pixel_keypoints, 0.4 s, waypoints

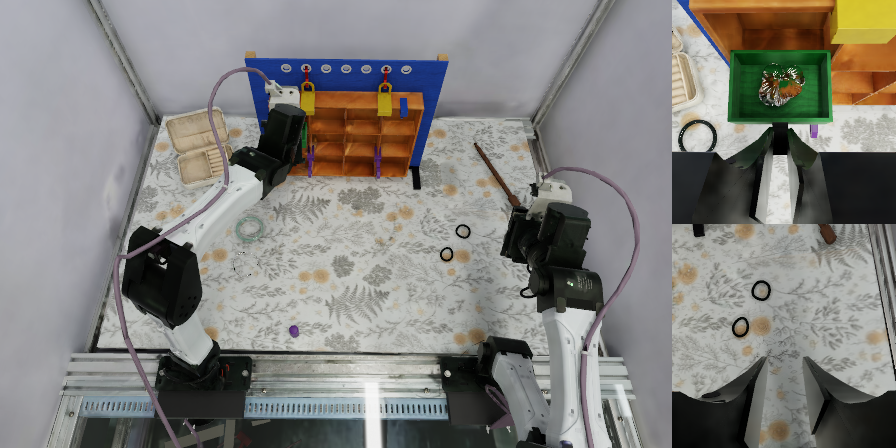R 360 28 857, 11 -40 91, 99 13 -6, 30. L -107 -177 962, 1 -50 87, 100 2 1, 12. Camera 981, 0 -50 -87

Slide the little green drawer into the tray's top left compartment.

R696564500667518500689523500 L447408507458379506449378507
